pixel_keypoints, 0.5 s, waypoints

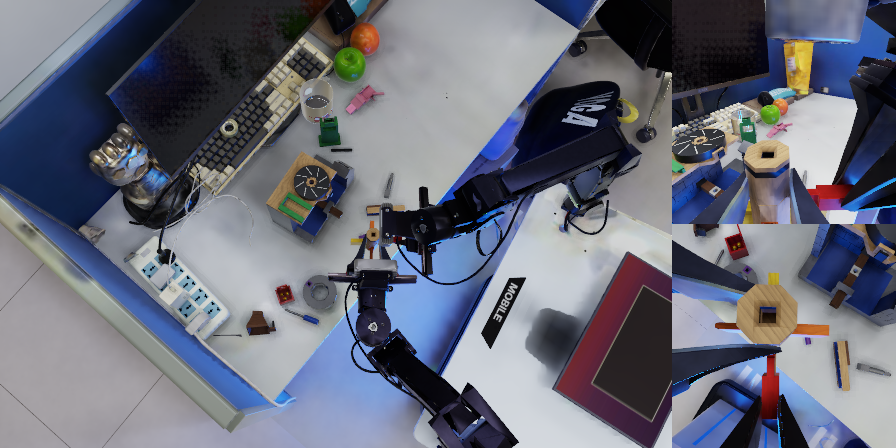R 130 30 1168, -50 23 83, 0 -96 27, 11. L 72 32 1156, 2 -97 25, 100 3 2, 26. Camera 1332, 0 -27 -96

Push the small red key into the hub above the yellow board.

R602503499564531501564515499 L536615500545525500529524500
